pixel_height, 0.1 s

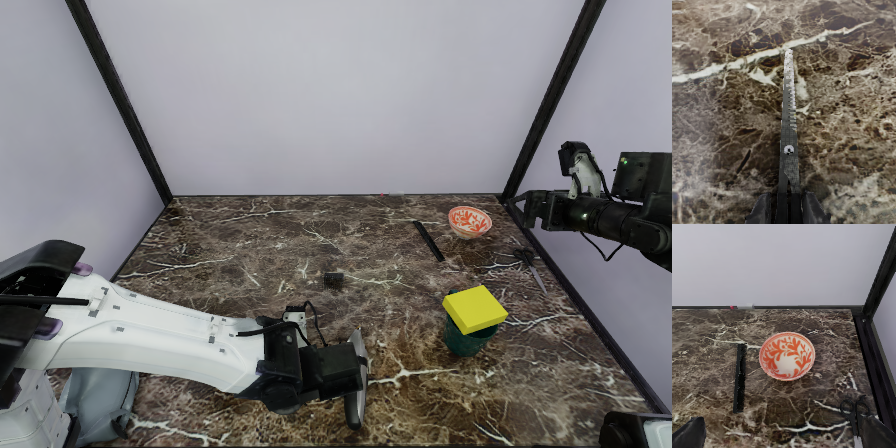R 391 346 466, -12 44 89, 99 8 9, 91. L -81 564 250, -7 85 52, 100 6 4, 18. Camera 581, -1 65 76, 100 1 0

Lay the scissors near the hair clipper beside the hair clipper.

R537203235 L299363020504500496482
